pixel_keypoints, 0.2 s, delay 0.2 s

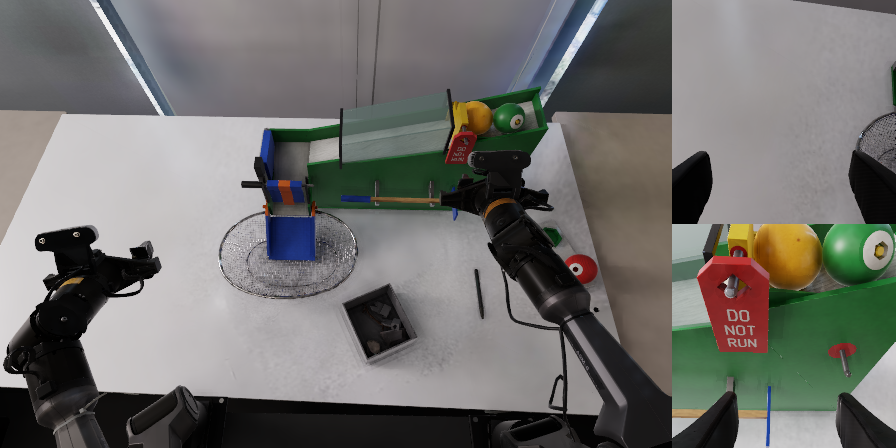R 261 -77 708, 11 -48 87, 99 0 -12, 56. L -360 48 670, -11 -38 92, 99 -15 6, 81. Camera 875, -2 -46 -89

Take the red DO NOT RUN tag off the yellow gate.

R654474464613423461654423469 L255599500319536500256550500
